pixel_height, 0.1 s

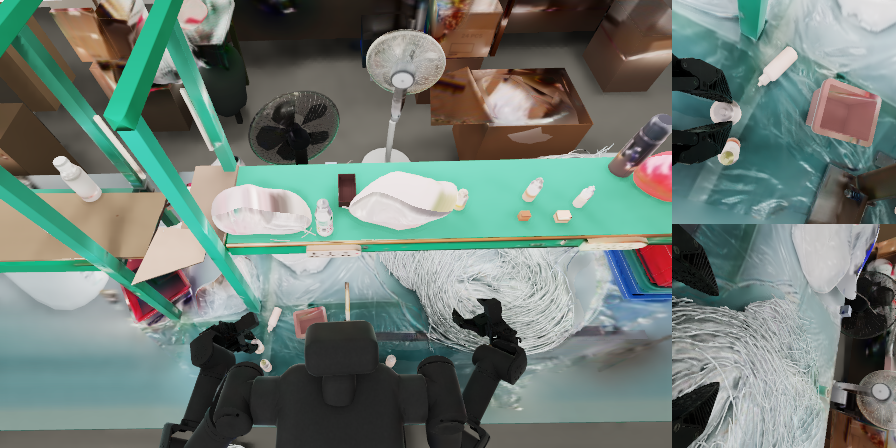R 441 1360 489, -28 59 76, 93 -2 36, 95. L -344 1437 365, 31 94 14, 44 0 -90, 23. Camera 1591, -2 85 53, 100 2 0

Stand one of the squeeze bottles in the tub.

L269330196501514500477
